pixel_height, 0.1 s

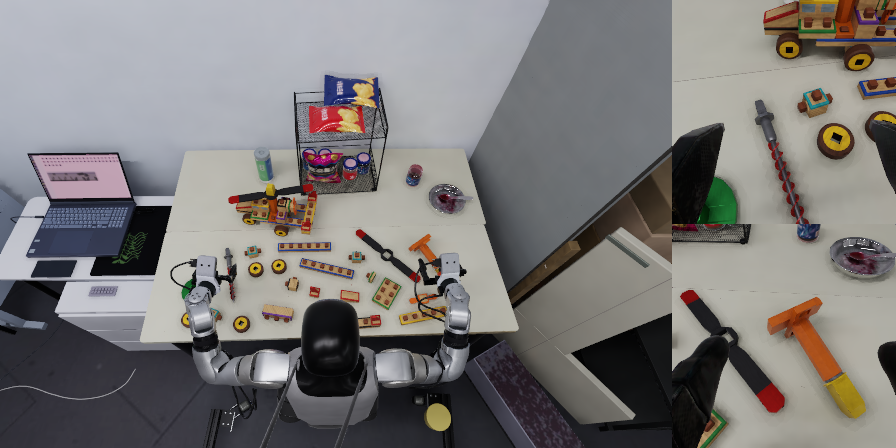R 323 989 482, -7 46 89, 100 -2 9, 83. L -330 992 469, 8 47 88, 99 1 -10, 83. Camera 1169, 1 85 53, 100 -2 0

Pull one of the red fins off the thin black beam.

R437262183497499502500 L217264183499497498500
